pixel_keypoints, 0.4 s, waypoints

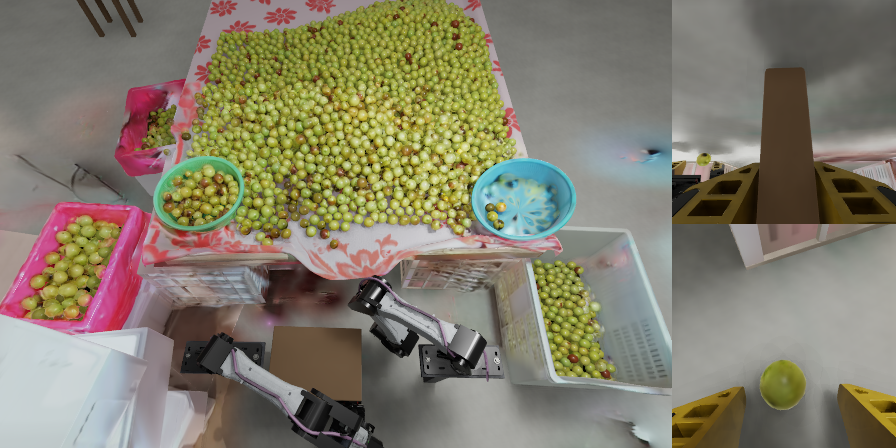R 250 355 1324, 28 -23 93, 93 33 -19, 58. L 39 563 1162, 3 -16 99, -100 -3 2, 28. Camera 1364, -1 -48 -88

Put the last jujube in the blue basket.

R563663515557634513573642515 L512795500507756500517756500
